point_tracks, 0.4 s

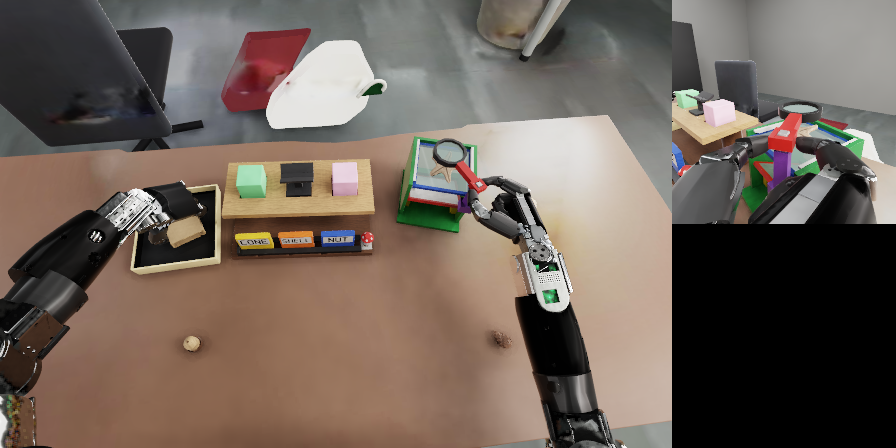R 252 -65 609, -69 -65 33, 73 -61 32, 22, tips 15 27 148, 1 70 144, -6 34 78, -21 38 75, -39 42 75. L -317 3 712, -25 24 94, 69 -63 35, 72, tips -46 -4 141, -35 90 137, -20 31 71, -5 35 68, 12 40 69. Camera 667, 0 -46 -89
0: (537.0, 232.1, 0.570)
1: (470.6, 194.5, 0.603)
2: (484.7, 180.9, 0.616)
3: (0.015, 0.027, 0.148)
4: (0.001, 0.070, 0.144)
5: (-0.006, 0.034, 0.078)
6: (-0.021, 0.038, 0.075)
7: (-0.039, 0.042, 0.075)
10: (171.7, 208.9, 0.599)
11: (201.8, 211.7, 0.728)
12: (164.2, 239.7, 0.696)
13: (-0.046, -0.004, 0.141)
14: (-0.035, 0.090, 0.137)
15: (-0.020, 0.031, 0.071)
16: (-0.005, 0.035, 0.068)
17: (0.012, 0.040, 0.069)

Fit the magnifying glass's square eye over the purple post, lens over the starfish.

0: (535.1, 233.7, 0.576)
1: (473.0, 193.0, 0.612)
2: (479.6, 186.6, 0.619)
3: (0.015, 0.026, 0.148)
4: (0.001, 0.071, 0.145)
5: (-0.006, 0.034, 0.079)
10: (171.6, 209.0, 0.599)
11: (193.1, 218.2, 0.720)
12: (173.4, 232.8, 0.704)
